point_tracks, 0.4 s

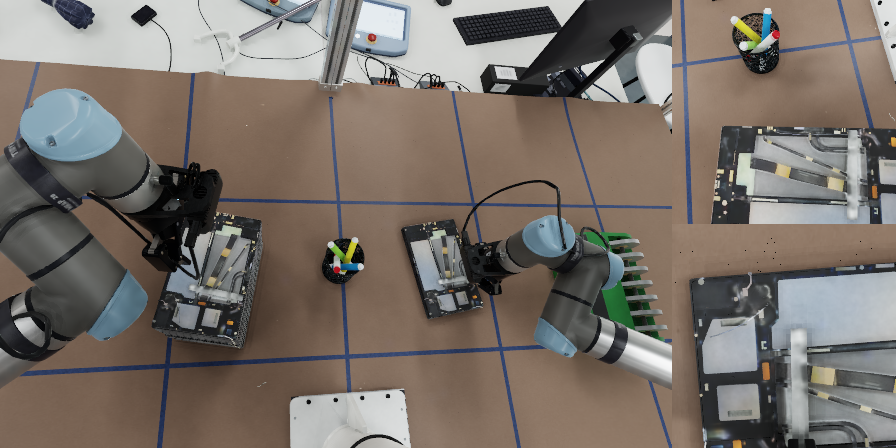R 346 132 1030, -16 36 92, -17 -93 34, 8. L -241 23 686, 9 41 91, -12 91 -39, 88. Camera 980, 17 -37 -92
0: (497.8, 263.0, 0.920)
1: (474.4, 281.5, 1.025)
2: (471.2, 270.7, 1.034)
10: (158.9, 205.9, 0.577)
11: (184.9, 268.1, 0.665)
12: (201.4, 209.1, 0.707)

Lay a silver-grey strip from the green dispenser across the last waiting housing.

0: (496.4, 263.9, 0.926)
1: (472.7, 280.6, 1.032)
2: (470.5, 273.0, 1.039)
10: (158.8, 205.9, 0.577)
11: (184.8, 268.0, 0.665)
12: (201.3, 209.0, 0.707)
